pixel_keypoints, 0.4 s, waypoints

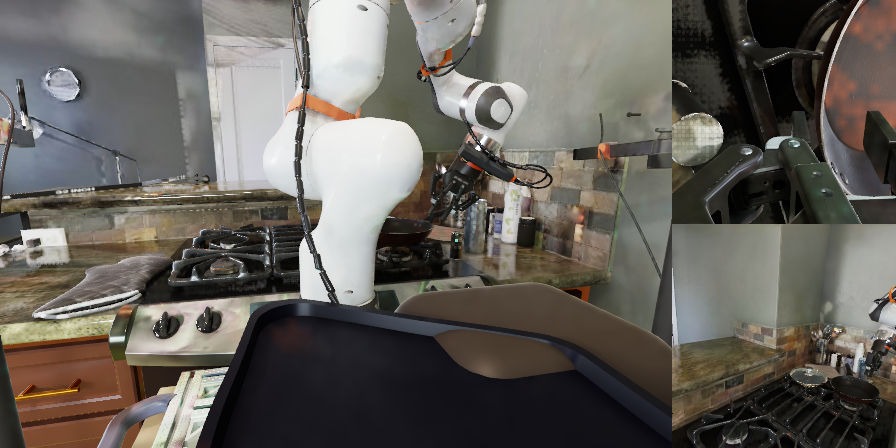R 272 -29 926, -47 85 23, -88 -48 -3, 35. Camera 295, -2 -98 -20

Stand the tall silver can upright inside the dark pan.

R631382503634456512597441503
